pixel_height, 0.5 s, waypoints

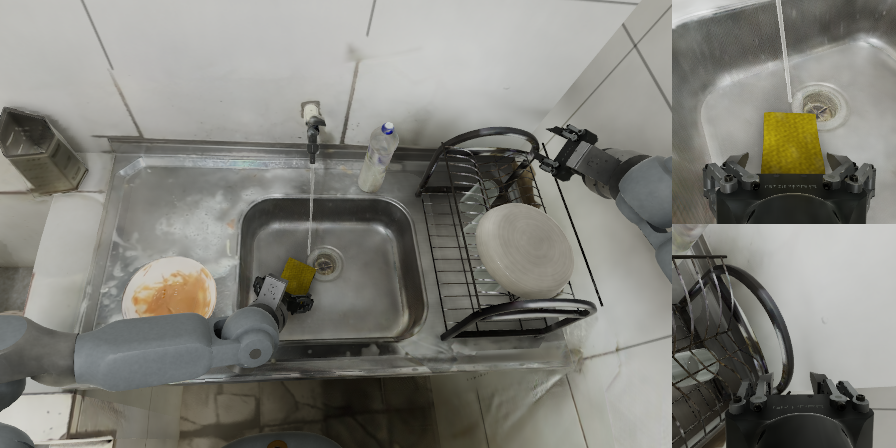R 484 591 526, -2 60 80, 34 -75 57, 44. L 9 945 332, 22 77 60, 93 1 -36, 93. Camera 864, 11 88 47, 99 -12 0

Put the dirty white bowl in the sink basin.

R542141273500500500499 L270291053492505516457
